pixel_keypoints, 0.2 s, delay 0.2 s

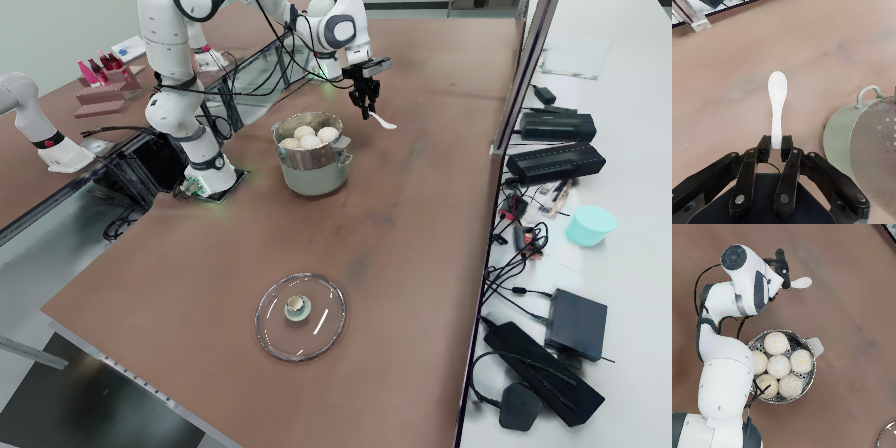R 126 -420 1122, 23 78 57, -75 52 -41, 15. Camera 745, -12 -65 -75

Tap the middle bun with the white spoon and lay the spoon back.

R528314557537359541533362550
